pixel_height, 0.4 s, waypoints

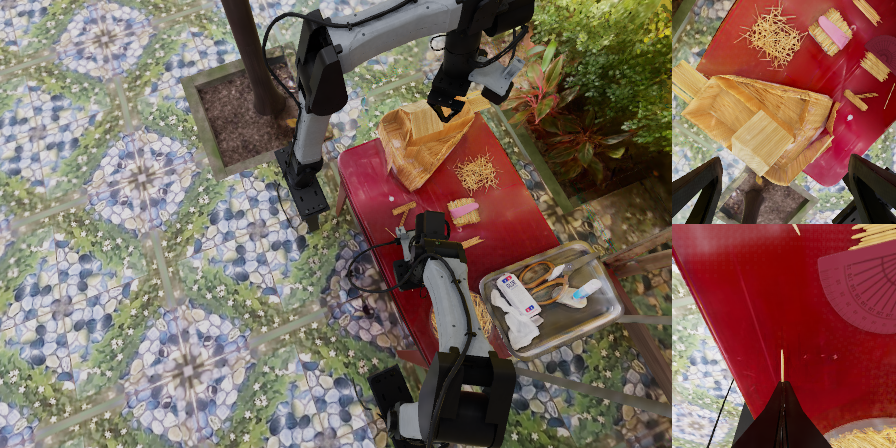R 181 846 85, 0 100 -5, 98 2 20, 0. L 243 625 426, 21 97 -12, -46 -1 -89, 88. Camera 876, 0 97 25, 100 0 0

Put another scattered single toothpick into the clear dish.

R413274051505499500499 L454100251500500500501
